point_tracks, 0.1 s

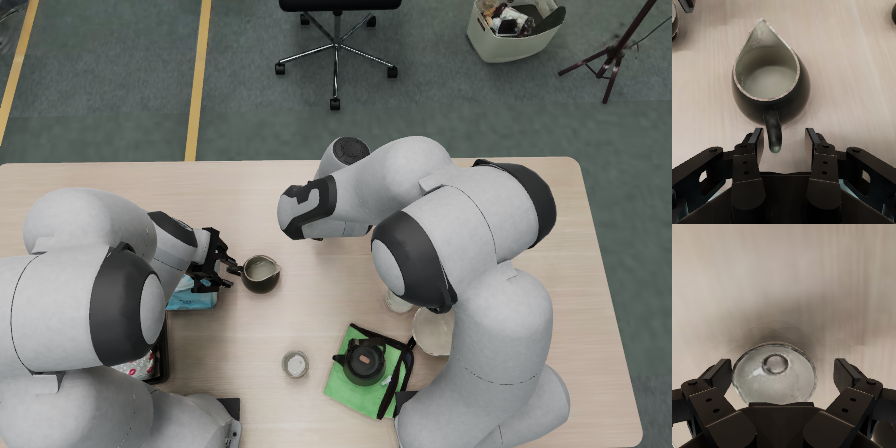R -43 -16 1216, -22 35 91, -13 91 -39, 85. L -241 108 1136, 47 36 81, -13 93 -34, 38. Camera 1151, 1 -39 -92
0: (328.0, 197.2, 1.107)
1: (320.9, 197.7, 1.236)
2: (314.6, 237.8, 1.196)
10: (189.7, 255.9, 1.039)
11: (224.9, 285.3, 1.126)
12: (230.1, 260.3, 1.146)

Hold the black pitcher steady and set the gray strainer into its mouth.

0: (322.7, 195.5, 1.117)
1: (316.6, 195.9, 1.247)
2: (310.0, 235.7, 1.207)
10: (192.6, 253.2, 1.049)
11: (226.1, 283.2, 1.136)
12: (231.9, 258.5, 1.156)
